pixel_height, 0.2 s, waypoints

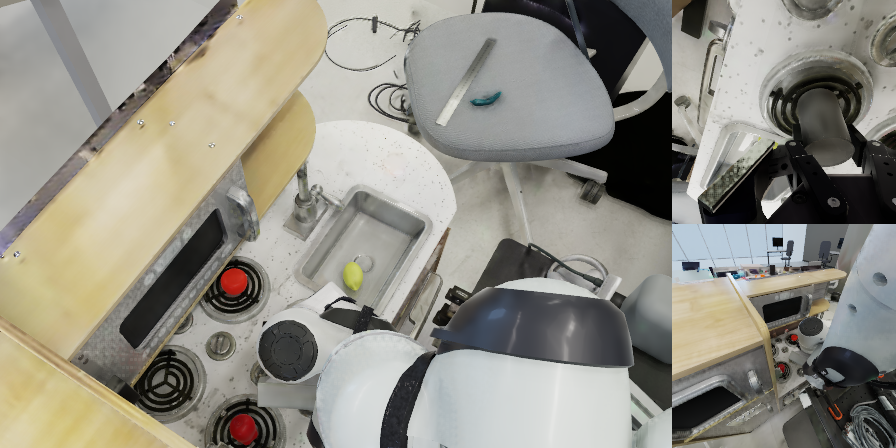R -47 987 366, 3 91 40, -100 1 6, 43. Camera 1054, 0 86 50, 100 0 0

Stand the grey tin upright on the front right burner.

R308330062500500501517
